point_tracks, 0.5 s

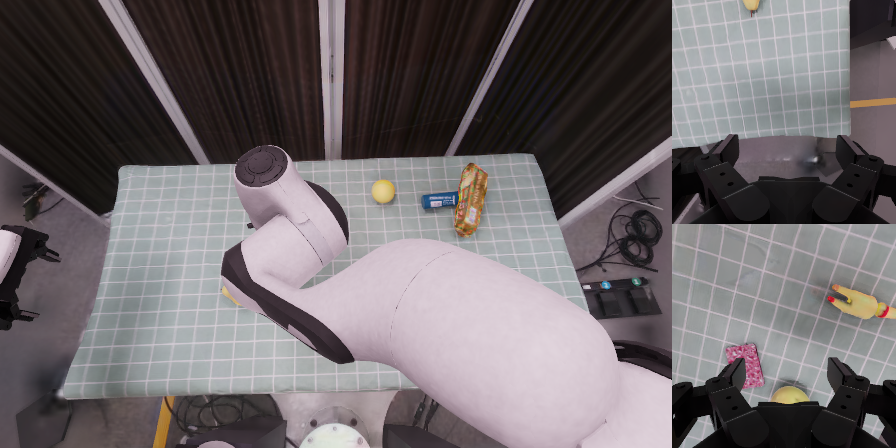R -95 54 765, 0 39 92, 33 87 -37, 72. L -476 101 592, 0 40 92, -8 92 -39, 85. Camera 889, 0 -41 -91
0: (282.8, 227.9, 0.655)
1: (284.4, 230.6, 0.782)
2: (296.9, 269.9, 0.748)
10: (-24.9, 264.6, 0.482)
11: (29.0, 319.3, 0.571)
12: (55.0, 255.6, 0.612)

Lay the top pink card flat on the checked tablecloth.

0: (240.5, 223.3, 0.758)
1: (245.9, 228.0, 0.884)
2: (259.8, 260.5, 0.851)
10: (-25.5, 264.2, 0.483)
11: (27.9, 318.8, 0.573)
12: (54.1, 255.4, 0.614)
